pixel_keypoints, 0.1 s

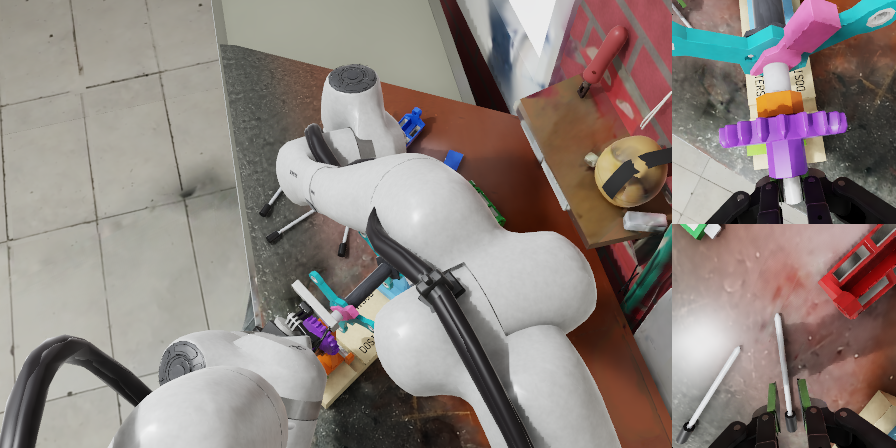R 24 -20 1377, 0 54 84, 98 16 -11, 22. L -46 204 1162, 35 13 93, 73 59 -36, 17. Camera 1208, 0 -51 -86

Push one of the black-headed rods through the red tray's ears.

R514425505500482504526488504 L437705501476708504466695498
